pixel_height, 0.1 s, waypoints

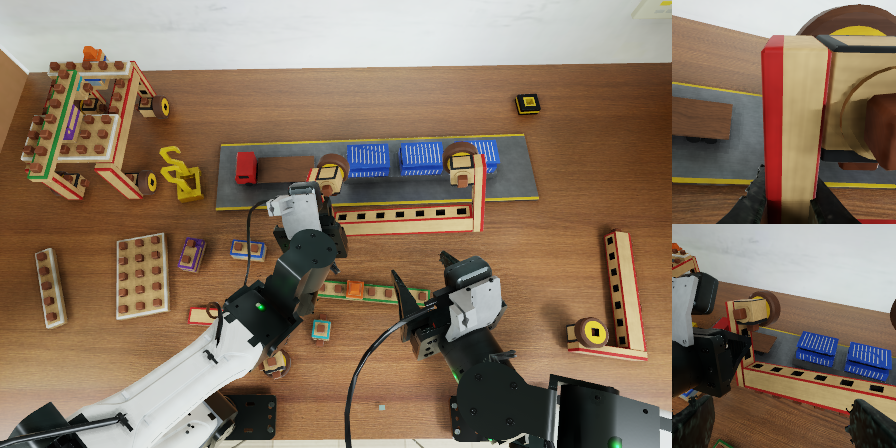R 99 483 124, -36 28 89, 93 3 37, 65. L -30 604 267, 17 37 91, 96 -28 -7, 15. Camera 785, -1 93 36, 100 1 0

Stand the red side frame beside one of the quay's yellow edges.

R433259284494530551501 L315197198518473469485
